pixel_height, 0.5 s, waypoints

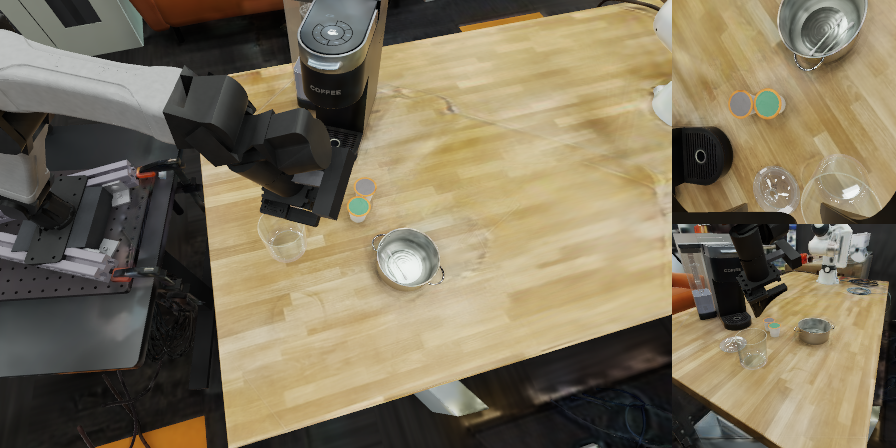R -71 499 317, 41 89 21, -29 34 -89, 64. Camera 664, 0 89 45, 100 1 0

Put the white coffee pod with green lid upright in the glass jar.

R320194150475421462501
